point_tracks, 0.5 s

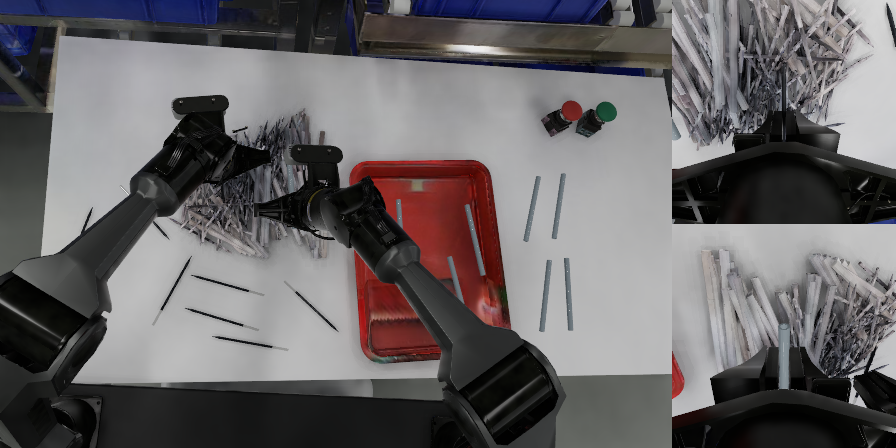R -65 -23 801, -39 -3 92, -92 2 -39, 8. L -188 -90 810, -14 1 99, -98 11 -14, 3. Camera 863, 14 -22 -97
0: (322.9, 210.1, 0.691)
1: (303.5, 209.3, 0.806)
2: (286.8, 209.4, 0.795)
10: (211.3, 157.8, 0.691)
11: (212.4, 168.6, 0.809)
12: (226.7, 167.3, 0.812)

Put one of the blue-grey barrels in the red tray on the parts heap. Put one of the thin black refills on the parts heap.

0: (316.6, 208.0, 0.694)
1: (294.4, 207.1, 0.807)
2: (282.5, 207.3, 0.799)
10: (214.0, 156.4, 0.697)
11: (214.4, 165.7, 0.815)
12: (227.0, 164.8, 0.818)
